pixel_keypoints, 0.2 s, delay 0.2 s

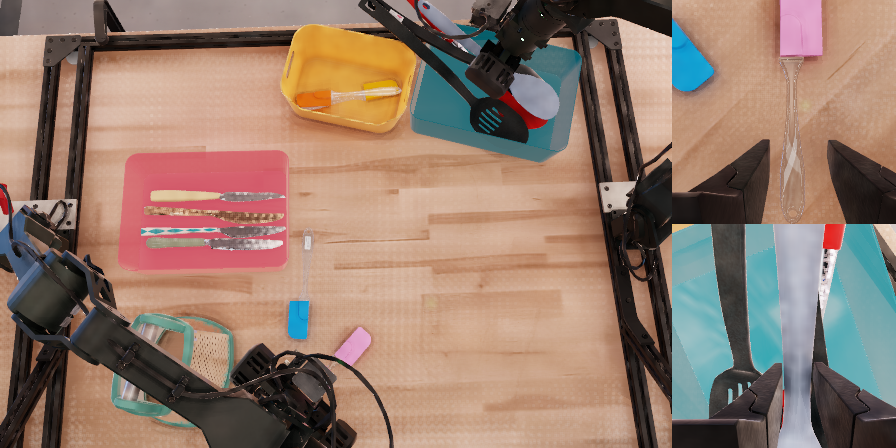R 244 -254 938, -20 13 97, 57 -79 23, 14. L -41 237 851, 24 -1 97, 74 65 -18, 28. Camera 936, 0 -28 -96

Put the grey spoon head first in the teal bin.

R689218528648274526654260523 L455774553493756547467719547
